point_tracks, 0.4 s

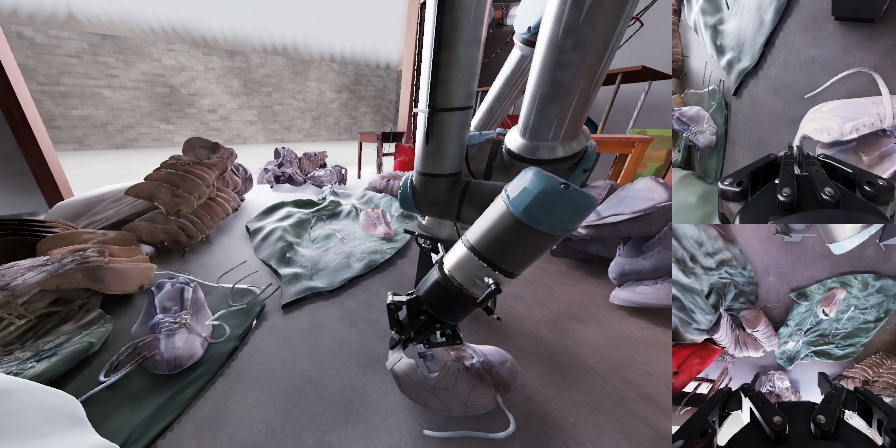R 406 -632 1100, -36 71 60, -67 25 -70, 87. L 107 204 407, -40 77 50, 88 47 -2, 8. Camera 449, -1 -93 -38
0: (439.7, 58.6, 1.027)
1: (428.2, 89.5, 1.137)
2: (418.6, 86.1, 1.063)
10: (441.6, 300.2, 0.347)
11: (405.5, 346.8, 0.407)
12: (391.0, 339.0, 0.407)

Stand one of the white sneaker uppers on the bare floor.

10: (438.9, 313.0, 0.357)
11: (402.0, 355.5, 0.417)
12: (391.7, 349.9, 0.417)
